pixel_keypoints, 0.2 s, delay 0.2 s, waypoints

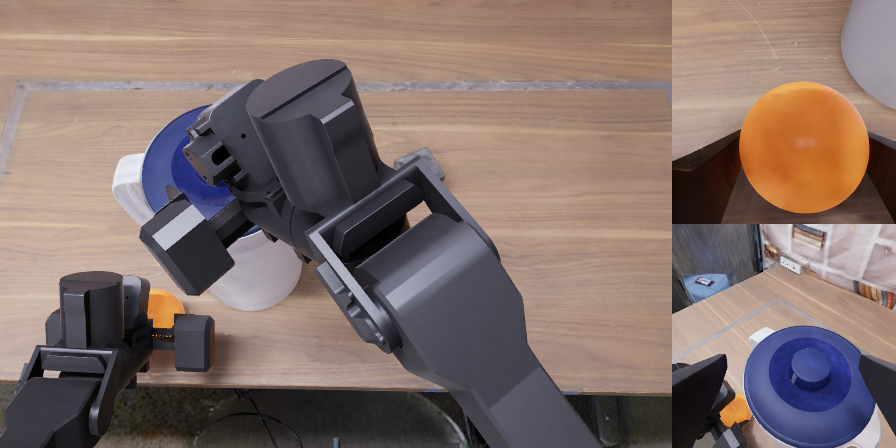R -94 -51 502, -61 -33 72, 71 -63 32, 86. L -231 121 775, 3 -18 98, 100 4 -3, 67. Camera 794, 0 -43 -90

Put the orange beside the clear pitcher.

R470472500332467498435346501 L285708499339653500302649498
